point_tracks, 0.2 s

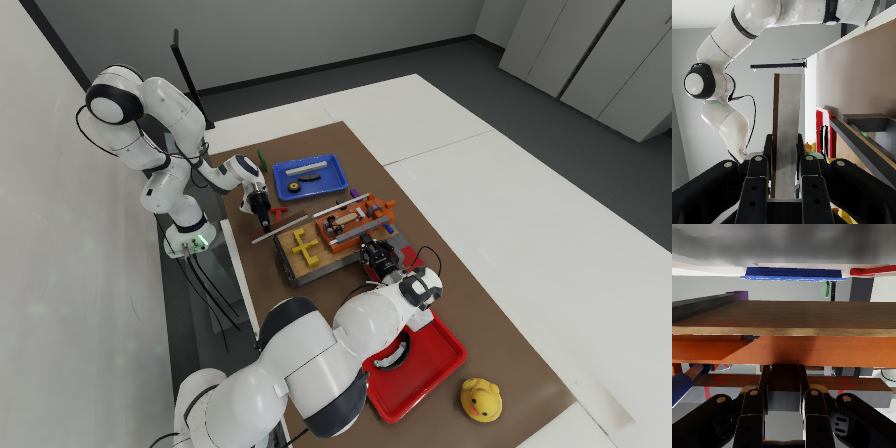R 109 57 1002, -44 -71 54, -90 36 -26, 25. L -237 26 962, 37 73 -57, 4 60 80, 21. Camera 951, 0 -61 -79
0: (383.8, 266.0, 0.937)
1: (371.4, 237.3, 1.008)
2: (360.6, 242.0, 0.996)
10: (260.9, 207.5, 1.030)
11: (269.4, 234.9, 0.978)
12: (266.7, 228.0, 0.945)

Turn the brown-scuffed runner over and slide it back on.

0: (383.0, 266.8, 0.940)
1: (368.0, 239.6, 1.009)
2: (363.2, 241.5, 1.004)
10: (259.5, 206.4, 1.025)
11: (268.0, 232.1, 0.965)
12: (264.9, 229.4, 0.948)
